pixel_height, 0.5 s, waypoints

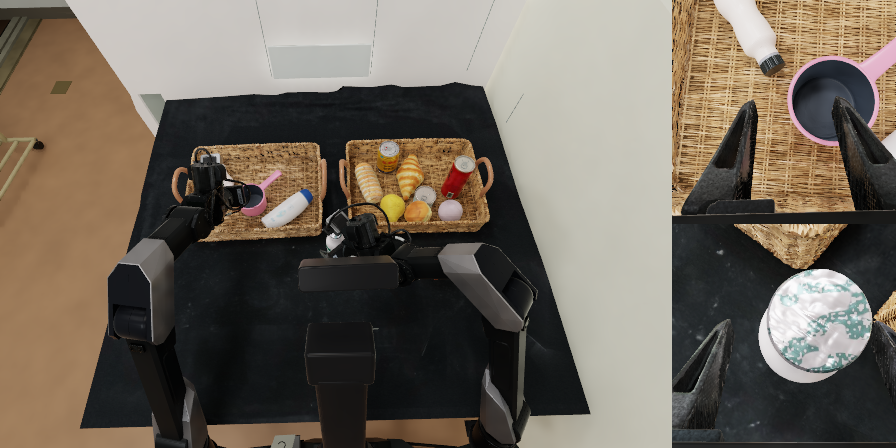R -4 799 349, -48 69 54, 75 0 66, 86. L -283 751 474, -10 69 72, 99 0 13, 50. Camera 884, -1 89 45, 100 1 0

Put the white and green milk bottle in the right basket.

R337244077500499498499 L228191133500500500501
